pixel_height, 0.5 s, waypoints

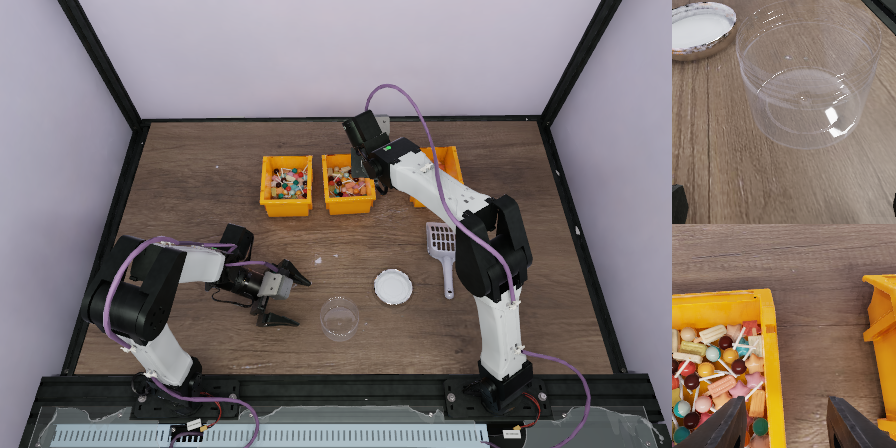R 83 802 660, 5 74 67, 100 -5 -2, 35. L -85 905 356, 88 43 -20, -24 4 -97, 87. Camera 945, -1 85 52, 100 1 0

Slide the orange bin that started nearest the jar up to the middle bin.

R441157153498492502505 L299308042494501498501
